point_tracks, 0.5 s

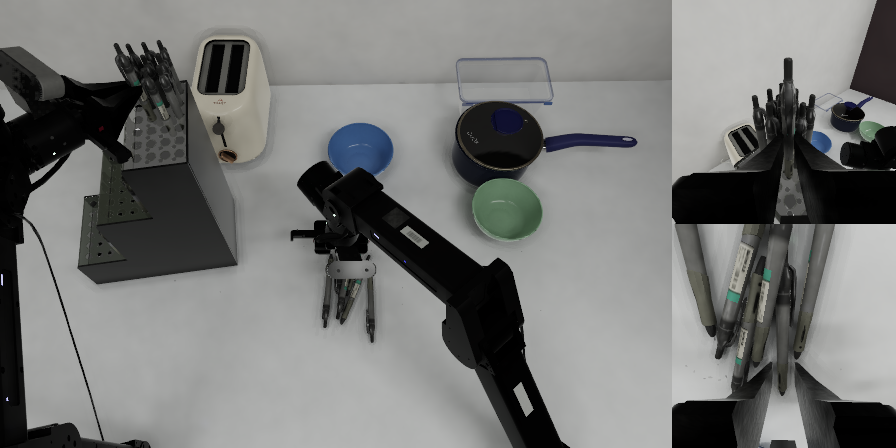R 3 42 970, -8 35 93, -100 0 -8, 21. L -250 -163 641, 62 -57 53, 77 56 -29, 9. Camera 902, -1 -44 -90
0: (343.6, 224.5, 0.858)
1: (348.8, 246.9, 0.972)
2: (326.9, 247.0, 0.969)
10: (41.4, 138.5, 0.577)
11: (139.8, 96.6, 0.636)
12: (124.1, 85.0, 0.645)

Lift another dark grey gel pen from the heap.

0: (343.7, 224.5, 0.862)
1: (343.7, 246.1, 0.975)
2: (333.0, 246.2, 0.973)
10: (42.3, 142.5, 0.578)
11: (137.5, 98.9, 0.641)
12: (126.8, 91.1, 0.647)
